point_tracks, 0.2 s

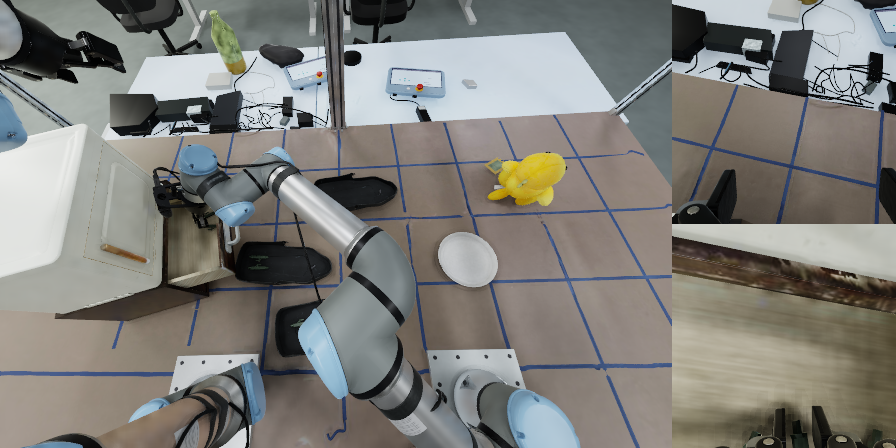R -450 -16 761, -46 40 79, -40 -89 21, 19. L -458 -293 453, -13 -29 95, 97 -25 6, 88. Camera 798, -5 -41 -91
0: (197.3, 201.3, 0.666)
1: (199.1, 224.4, 0.756)
2: (195.7, 213.6, 0.765)
10: (31.0, 45.7, 0.339)
11: (127.7, 66.7, 0.456)
12: (70.4, 78.5, 0.450)

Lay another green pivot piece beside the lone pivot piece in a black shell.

0: (197.3, 201.3, 0.666)
1: (198.3, 221.7, 0.758)
2: (196.5, 216.2, 0.763)
10: (30.7, 45.4, 0.339)
11: (127.5, 66.6, 0.456)
12: (70.2, 78.4, 0.450)
